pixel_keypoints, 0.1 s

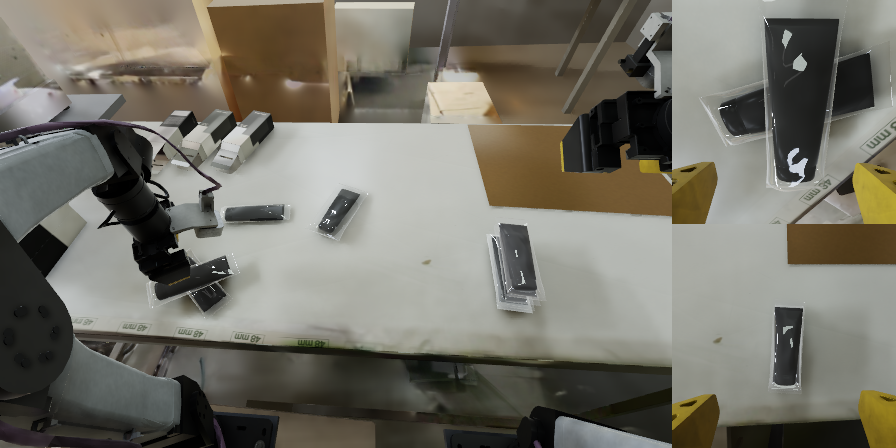R 311 -69 346, 10 17 98, 99 4 -11, 72. L -286 57 550, -1 59 81, 46 72 -52, 72. Camera 551, -5 -63 -77

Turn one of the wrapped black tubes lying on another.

R879315520727403510816405517 L307486499346576501336520497
